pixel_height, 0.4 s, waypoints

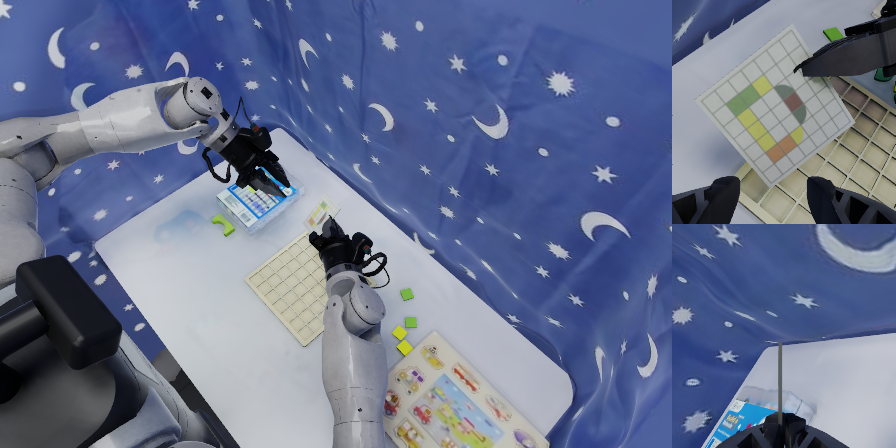R -20 855 527, -18 22 96, 70 71 -3, 2. L -123 809 587, 65 70 -29, -21 -20 -96, 30. Camera 984, 0 85 52, 100 0 0

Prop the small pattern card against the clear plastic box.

R286220153527465466498 L238186212519544503499
